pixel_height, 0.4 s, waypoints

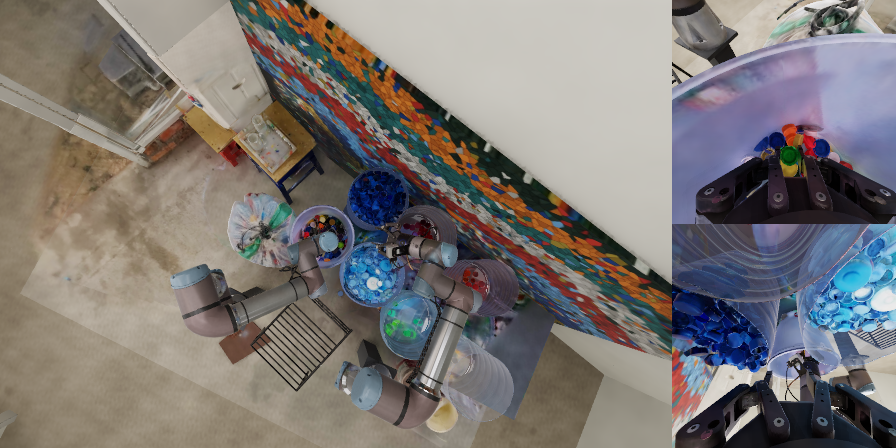R 158 1221 62, -72 65 25, -27 6 -96, 56. L -122 1453 39, -30 95 0, -6 -2 100, 28. Camera 1569, 0 100 9, 100 0 0

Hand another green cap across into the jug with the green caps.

R359236351508483509499 L314242184502455463472
